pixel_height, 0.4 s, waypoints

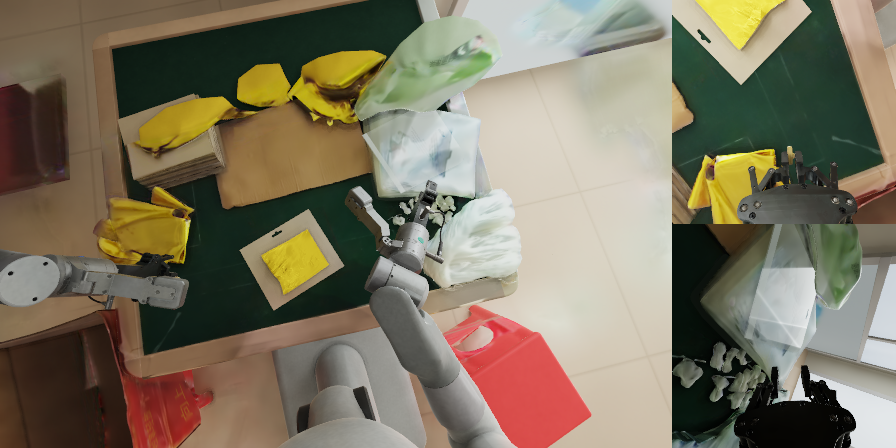R 192 605 187, 38 54 75, 23 -84 48, 27. L -340 596 5, 20 98 0, -15 3 -99, 8. Camera 703, -1 98 19, 100 1 0

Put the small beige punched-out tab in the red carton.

R411221080508507497499 L136312104495448491498
